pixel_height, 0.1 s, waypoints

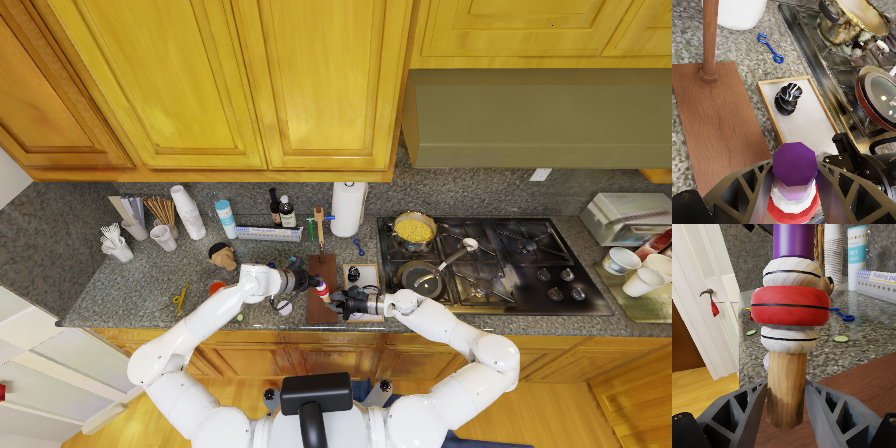R -42 1004 527, -94 26 22, 27 21 94, 23. L -76 913 557, 59 68 43, 80 -43 -42, 25. Camera 1111, -1 74 68, 100 1 0

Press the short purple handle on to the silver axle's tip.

R328300107500500501477 L317280202500500500475
